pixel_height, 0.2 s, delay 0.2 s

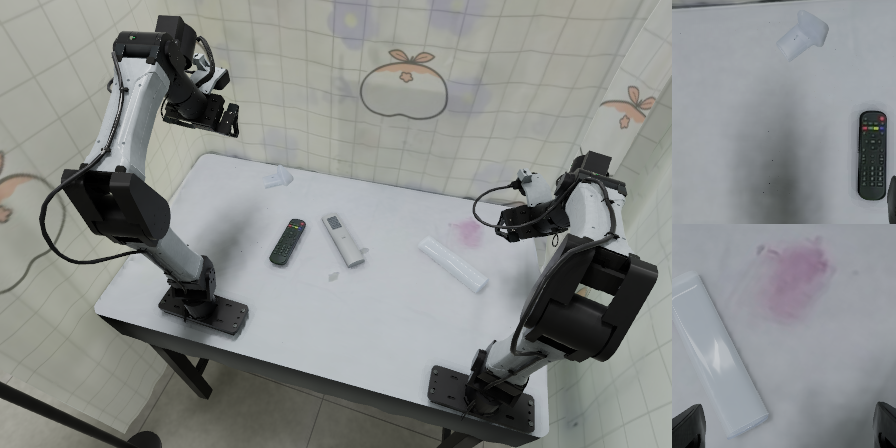R 396 639 527, -15 86 48, 97 3 25, 75. L -260 493 681, 13 89 45, 95 1 -30, 98. Camera 812, 0 77 64, 100 -1 0

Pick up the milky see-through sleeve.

R492241119508469505499
